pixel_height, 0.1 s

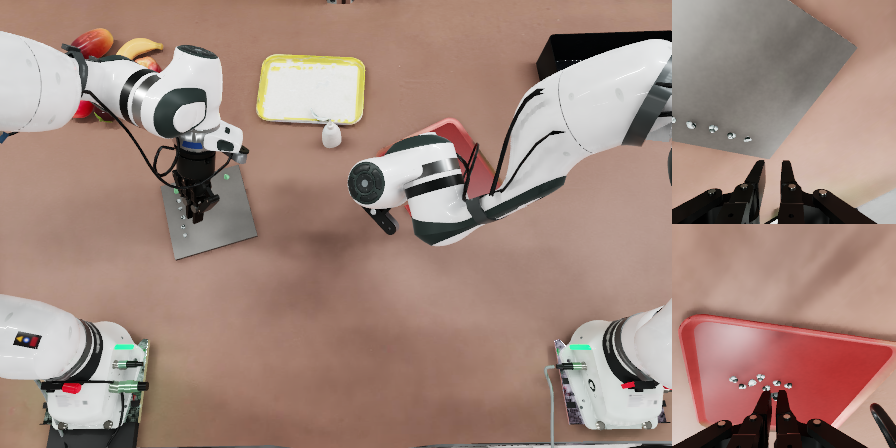R 179 976 460, 39 83 39, -66 -4 75, 8. L -320 947 377, -21 83 -51, 74 -20 -64, 17. Camera 1045, -1 94 35, 100 1 0

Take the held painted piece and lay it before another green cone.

R398169125485517539492 L221193128479487460501
